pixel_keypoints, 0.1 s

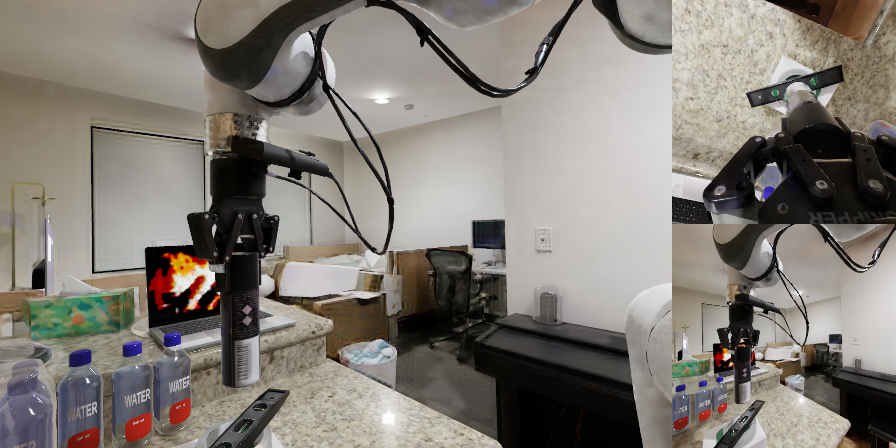R -132 79 447, 2 100 -1, -52 0 -85, 51. Camera 377, -2 -100 2

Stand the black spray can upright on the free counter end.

R400454505410581467393585544
